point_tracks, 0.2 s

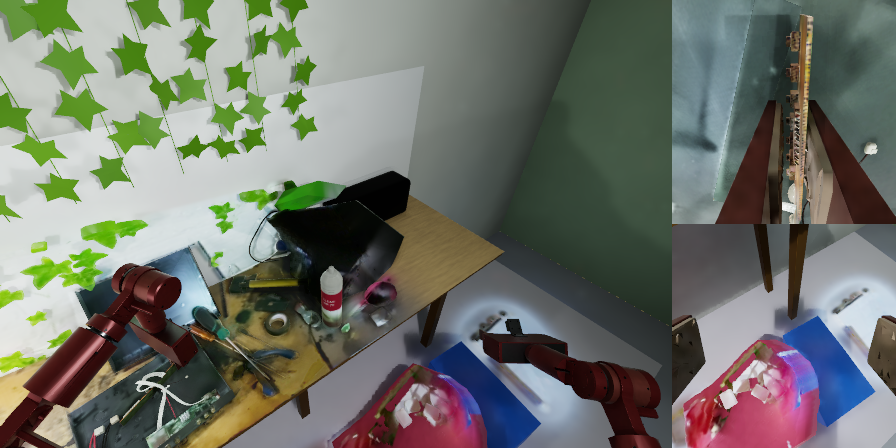R 408 279 800, 0 9 100, 100 1 0, 74. L -373 324 755, 0 79 61, 88 29 -37, 5. Base. Camera 739, 0 -79 -61
0: (527.7, 350.1, 0.680)
1: (480.3, 335.4, 0.800)
2: (518.0, 335.9, 0.800)
10: (160.7, 331.6, 0.681)
11: (181.7, 363.6, 0.750)
12: (174.3, 358.8, 0.759)
base: (0.000, 0.000, 0.000)

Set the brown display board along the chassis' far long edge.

0: (527.8, 350.2, 0.680)
1: (480.4, 335.4, 0.800)
2: (518.1, 335.9, 0.799)
10: (160.3, 331.6, 0.679)
11: (180.5, 363.4, 0.749)
12: (174.5, 359.6, 0.756)
